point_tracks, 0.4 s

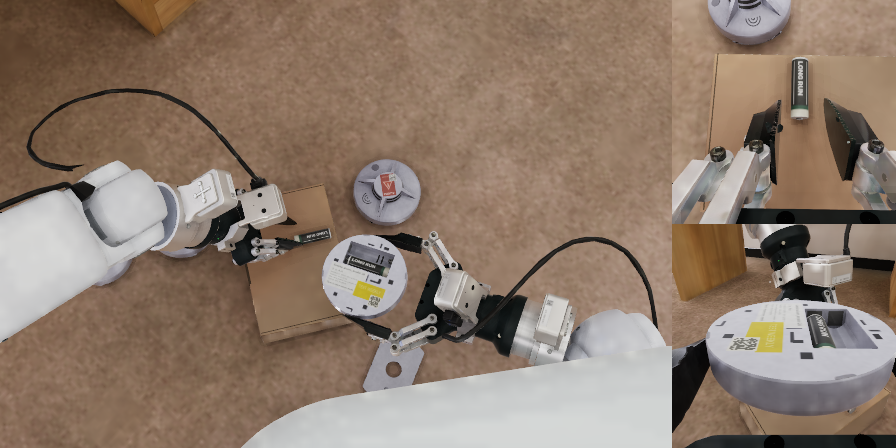R 25 59 992, -92 -29 27, 36 -89 28, 97. L -57 14 1139, 56 12 82, 23 93 -29, 30. Camera 1192, 0 -30 -95
0: (458.2, 308.6, 0.960)
1: (339.5, 322.5, 0.976)
2: (375.8, 229.9, 1.008)
10: (232.4, 223.7, 1.041)
11: (296.7, 252.3, 1.132)
12: (288.4, 216.6, 1.147)

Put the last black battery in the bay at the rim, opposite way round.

0: (458.3, 309.0, 0.961)
1: (346.3, 306.7, 0.983)
2: (369.8, 246.3, 1.004)
10: (237.1, 223.9, 1.047)
11: (300.8, 252.4, 1.138)
12: (292.5, 216.6, 1.153)
